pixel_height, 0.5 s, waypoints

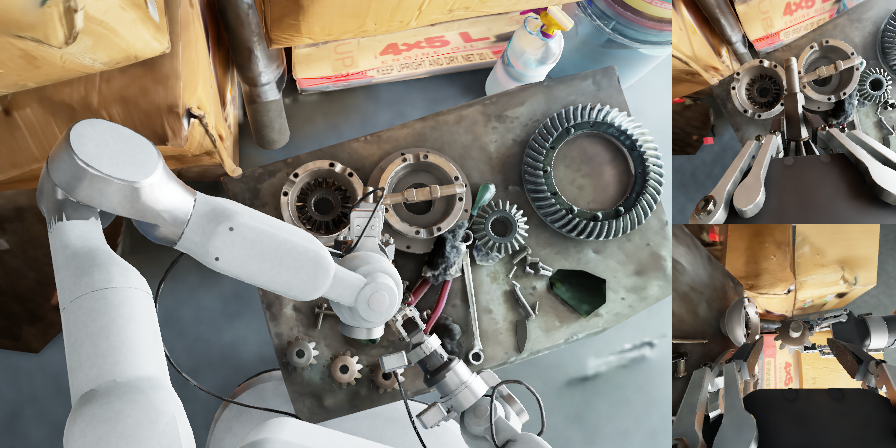R 63 1204 96, -60 -1 80, 1 -100 0, 87. L 46 1203 174, 2 94 35, 100 0 -7, 25. Camera 1399, 0 99 16, 100 0 0

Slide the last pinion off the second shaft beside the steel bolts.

R363263196500500500501 L363235196500500500475
